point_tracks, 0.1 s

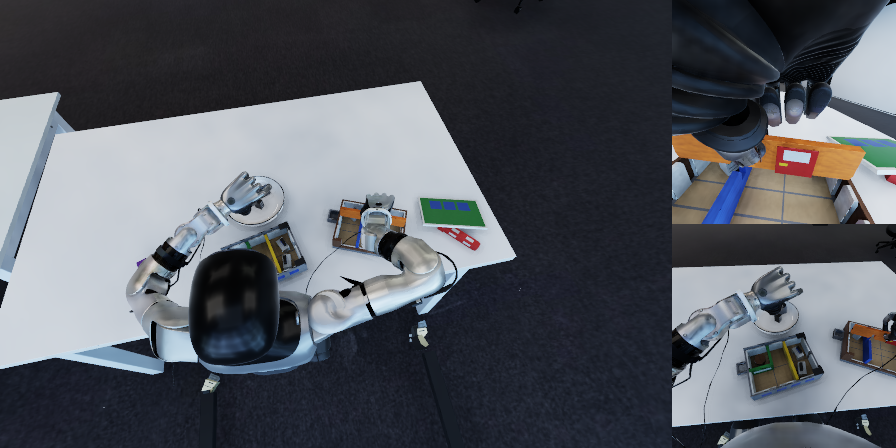R 97 -27 877, 0 41 91, -17 90 -40, 8, tips -9 -86 129, -10 -106 128, 0 -81 80, 14 -82 76, 29 -85 72. L -192 -83 820, 27 -22 94, 70 -62 -35, 35, tips -8 69 135, -11 116 133, 0 80 80, 14 84 74, 31 84 74. Camera 831, 0 -50 -87
0: (376.3, 192.8, 0.767)
1: (371.7, 210.0, 0.882)
2: (370.4, 218.8, 0.871)
3: (-0.009, -0.086, 0.129)
4: (-0.010, -0.106, 0.128)
5: (0.000, -0.081, 0.080)
6: (0.014, -0.082, 0.076)
7: (0.029, -0.085, 0.072)
10: (235.4, 198.4, 0.707)
11: (268.4, 184.8, 0.810)
12: (255.3, 198.7, 0.829)
13: (-0.008, 0.069, 0.135)
14: (-0.011, 0.116, 0.133)
15: (0.000, 0.080, 0.080)
16: (0.014, 0.084, 0.074)
17: (0.031, 0.084, 0.074)

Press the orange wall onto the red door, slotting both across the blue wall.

0: (376.1, 194.2, 0.772)
1: (371.3, 212.3, 0.886)
2: (370.4, 218.7, 0.878)
10: (235.4, 198.4, 0.707)
11: (269.0, 184.3, 0.810)
12: (254.9, 199.2, 0.830)
15: (0.000, 0.080, 0.079)
